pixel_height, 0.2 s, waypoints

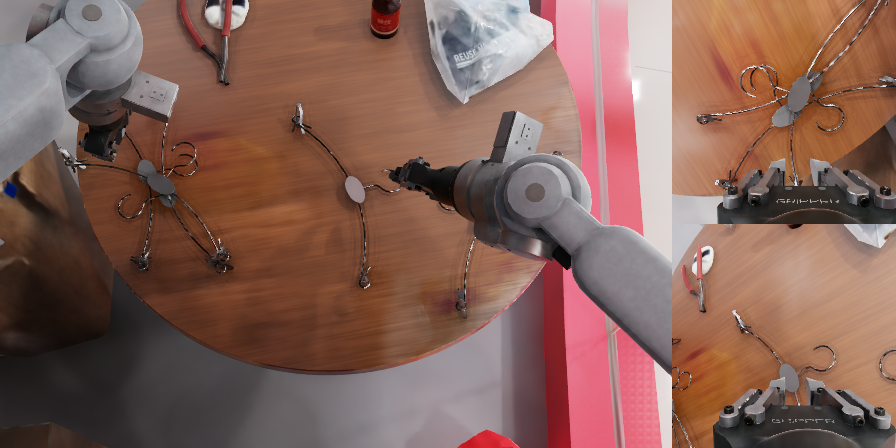R 87 921 467, -40 78 48, 85 51 -11, 20. L -307 922 510, -19 97 14, -26 9 -96, 25. Camera 1036, 0 92 40, 100 0 0

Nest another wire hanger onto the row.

R422135139500517513505 L117153098501501503499
